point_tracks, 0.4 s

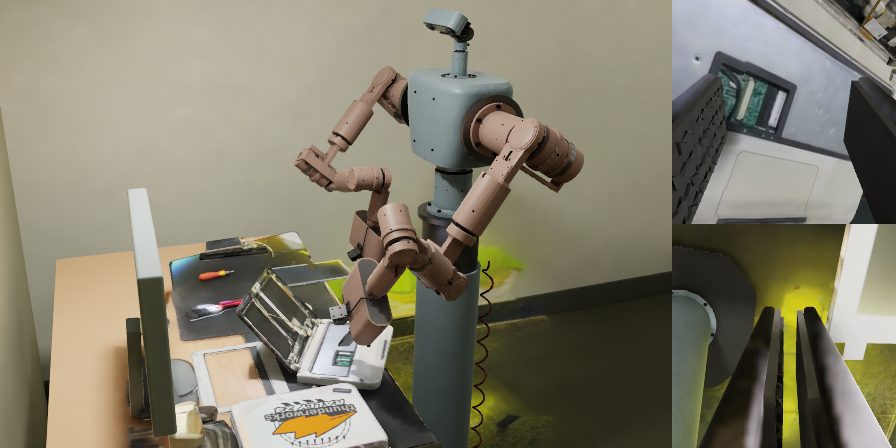R 72 154 2118, -17 85 50, -49 -51 70, 4. L 15 232 1588, -33 56 76, -18 -83 52, 43. Camera 873, 0 -94 -34
0: (369.1, 242.6, 2.058)
1: (363.1, 279.9, 2.109)
2: (358.8, 275.2, 2.126)
10: (363.0, 305.7, 1.496)
11: (340.5, 318.8, 1.604)
12: (345.9, 345.2, 1.572)

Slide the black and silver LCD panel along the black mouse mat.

0: (368.7, 242.3, 2.061)
1: (362.8, 279.3, 2.113)
2: (358.5, 274.7, 2.130)
10: (363.1, 305.7, 1.496)
11: (340.6, 319.0, 1.604)
12: (346.0, 345.0, 1.572)
